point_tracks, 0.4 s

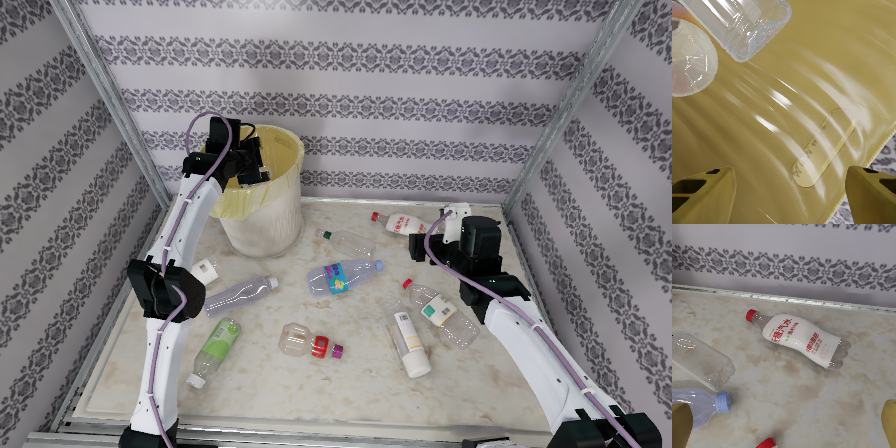R 231 27 772, -10 -35 93, 99 -8 7, 93. L -194 -169 899, 28 -23 93, -20 -96 -18, 56. Camera 848, 1 -65 -76
0: (461.2, 260.0, 0.660)
1: (413.7, 238.2, 0.768)
2: (462.1, 234.1, 0.776)
10: (237.5, 162.9, 0.787)
11: (259.0, 145.6, 0.892)
12: (266.0, 174.4, 0.906)

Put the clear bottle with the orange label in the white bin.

0: (461.2, 260.1, 0.660)
1: (413.6, 238.1, 0.768)
2: (462.2, 234.1, 0.776)
10: (229.0, 150.7, 0.745)
11: (257.3, 120.2, 0.830)
12: (249.2, 163.7, 0.877)
